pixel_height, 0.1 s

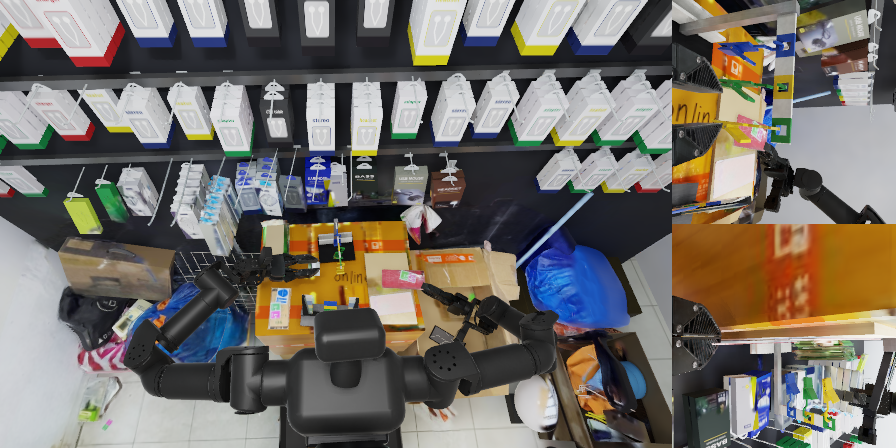R 331 1262 432, -87 2 50, -1 -100 3, 2. L -66 1127 460, 95 26 18, 19 0 -98, 30. Camera 1275, 0 88 48, 100 0 0

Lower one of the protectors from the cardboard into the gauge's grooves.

R426285050491501501498 L315265148500500500501
